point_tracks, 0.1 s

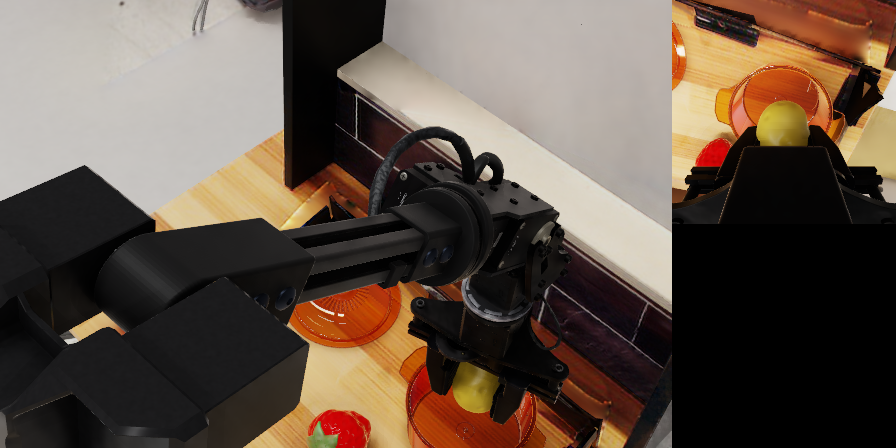R 90 102 611, 1 64 77, 86 39 -33, 33. Camera 610, 0 -64 -77
0: (501.1, 270.5, 0.519)
1: (440.1, 365.7, 0.620)
2: (515.8, 402.9, 0.602)

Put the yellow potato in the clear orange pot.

0: (501.9, 268.1, 0.521)
1: (449.8, 368.3, 0.619)
2: (509.9, 397.2, 0.605)
